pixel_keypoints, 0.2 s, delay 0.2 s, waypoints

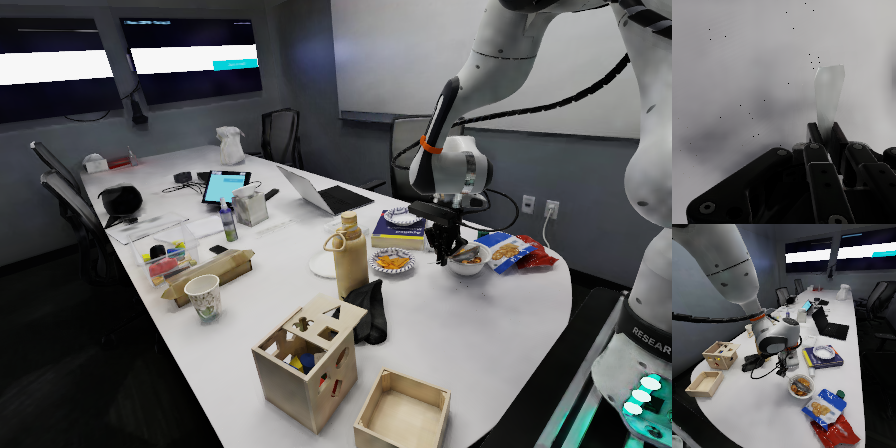R 302 105 930, -2 94 35, -56 -30 77, 12. Camera 594, -10 -90 -42

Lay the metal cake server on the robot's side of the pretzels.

R614470468610534474604530464
